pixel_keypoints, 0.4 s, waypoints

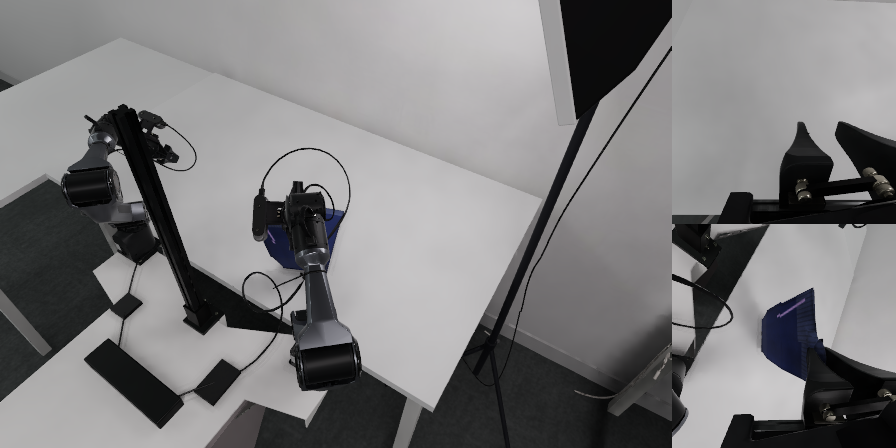R -95 -13 1016, -19 5 98, 4 -100 6, 12. L -479 -196 1340, 34 15 93, 84 40 -38, 41. Camera 1002, 1 -69 -73

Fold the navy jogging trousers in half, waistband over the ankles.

R464485503458500502459487502 L304378500343405499326392501
